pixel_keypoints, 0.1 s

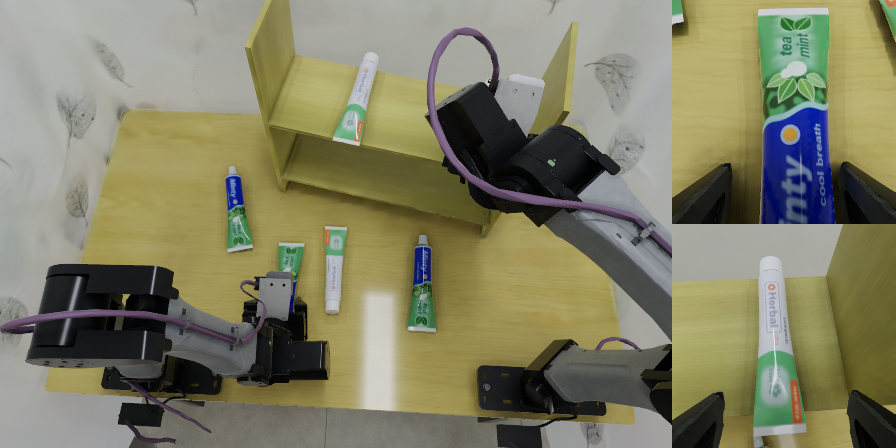R 216 -113 680, 27 -38 89, 95 27 -17, 64. L -98 143 902, 6 -38 92, 100 3 -6, 56. Camera 893, -2 -41 -91

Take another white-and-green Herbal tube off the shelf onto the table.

R654411519616370519679391524 L433676501467620503423618502
